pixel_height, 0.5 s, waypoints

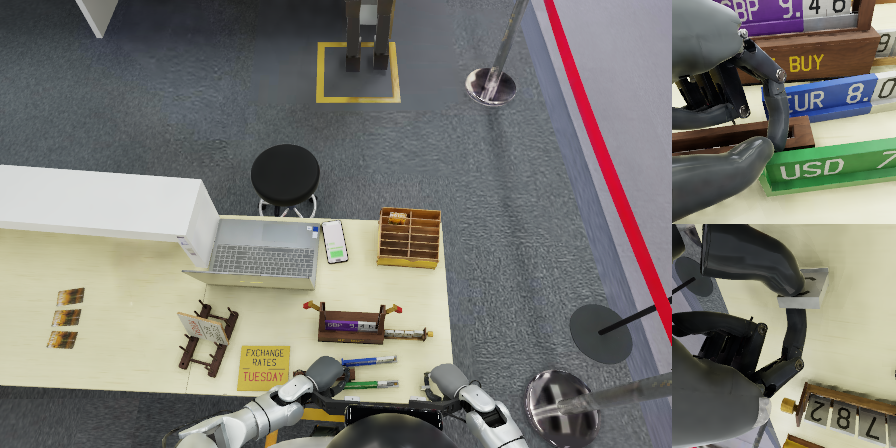R 258 1355 186, -35 94 -1, -4 0 100, 6, tips 64 101 103, 63 113 139, 46 91 76, 21 106 83, 1 113 79. L 22 1340 194, 45 89 -10, -39 9 -92, 0, tips 58 -117 75, 55 -127 120, 32 -104 59, 13 -114 66, -8 -116 61. Camera 1385, 0 88 47, 100 0 0

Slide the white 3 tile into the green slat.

R429386078500499500494i500500500 L345384043500500500500t500500501i500500500
